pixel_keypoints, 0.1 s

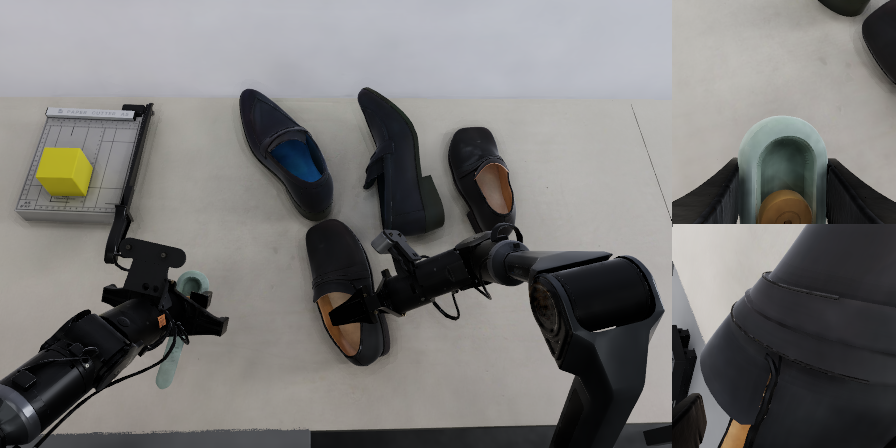R 24 138 837, -85 39 36, 40 4 91, 93. L -205 99 746, 17 -12 98, 96 25 -13, 42. Camera 859, 4 -47 -88

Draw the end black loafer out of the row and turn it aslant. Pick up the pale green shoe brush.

R584597502500642496528633501 L310644500361608504348603496
